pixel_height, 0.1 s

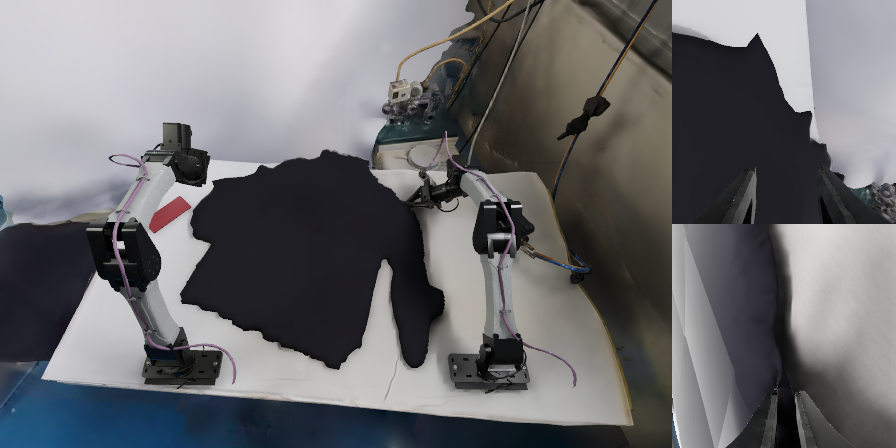R 247 957 696, -81 59 8, 59 78 21, 9. L -403 786 699, -2 79 62, 21 -60 77, 31. Camera 992, -1 84 54, 100 1 0

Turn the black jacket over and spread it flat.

R409202038502498501491 L204169205500500500501
